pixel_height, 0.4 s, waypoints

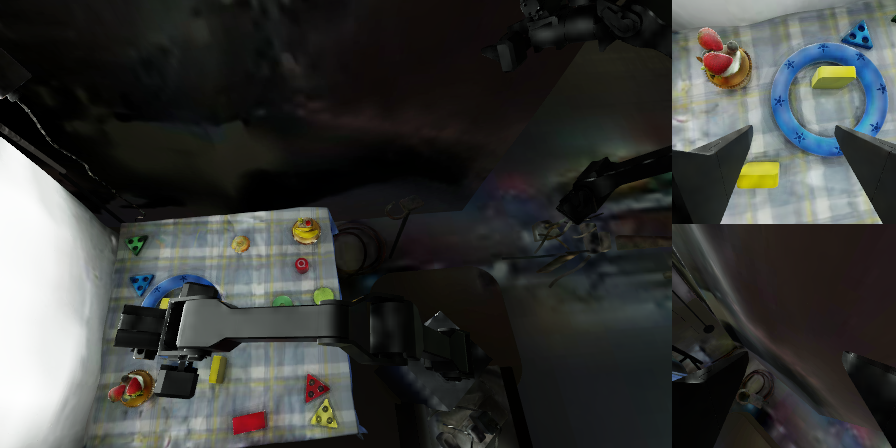R 342 540 670, -53 64 56, 72 -1 70, 86. L -285 723 90, -44 89 4, 9 0 100, 76. Camera 817, 0 91 42, 100 0 0

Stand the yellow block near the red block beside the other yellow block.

R500040277 L211370082500500498498
